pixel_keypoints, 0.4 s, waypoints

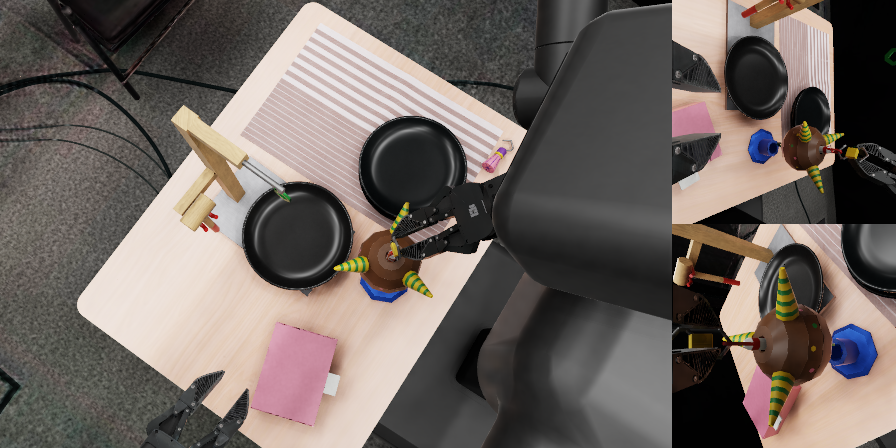R 103 32 806, -67 33 67, 28 94 -18, 19. L -149 232 773, 47 -53 71, 81 57 -11, 39. Camera 1058, 0 -21 -98

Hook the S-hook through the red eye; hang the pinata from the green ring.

R569445441504443454501462458 L337849500412765500377725500
